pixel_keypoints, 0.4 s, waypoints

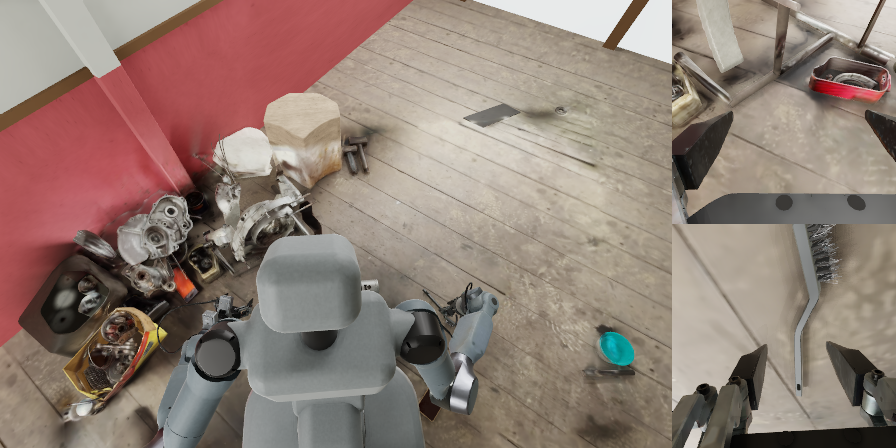R 467 358 1488, -17 25 95, -81 51 -28, 52. L -368 278 1332, 18 -39 91, 98 15 -13, 101. Camera 1510, -2 -51 -86

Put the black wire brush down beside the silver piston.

R617623517608617514598629517
